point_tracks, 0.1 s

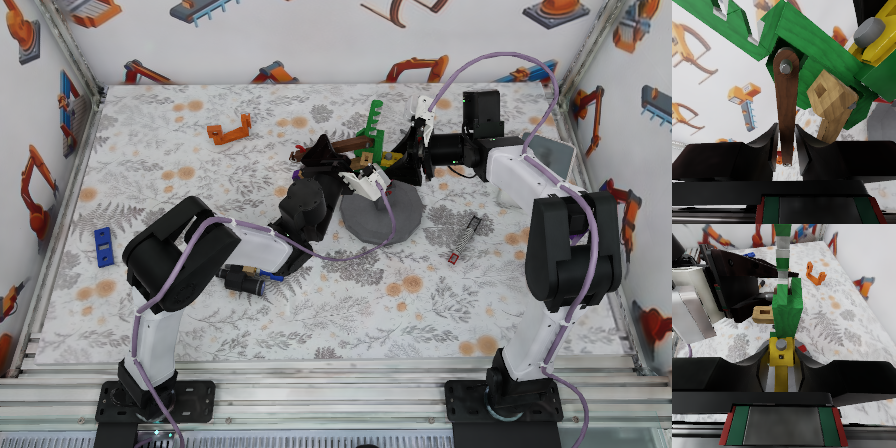R 99 -113 970, -94 -1 34, 19 -85 50, 34. L -13 -151 973, 33 -86 39, 51 51 69, 25. Camera 948, 1 -50 -87
0: (452.3, 162.7, 0.930)
1: (386.1, 175.9, 0.957)
2: (390.1, 153.4, 0.984)
10: (306.9, 197.5, 0.926)
11: (335.2, 152.1, 0.988)
12: (322.9, 137.3, 0.957)

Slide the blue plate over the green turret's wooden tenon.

0: (452.3, 162.8, 0.930)
1: (387.4, 168.7, 0.965)
2: (388.8, 160.4, 0.975)
10: (307.1, 197.7, 0.926)
11: (336.7, 153.8, 0.992)
12: (321.5, 135.7, 0.953)
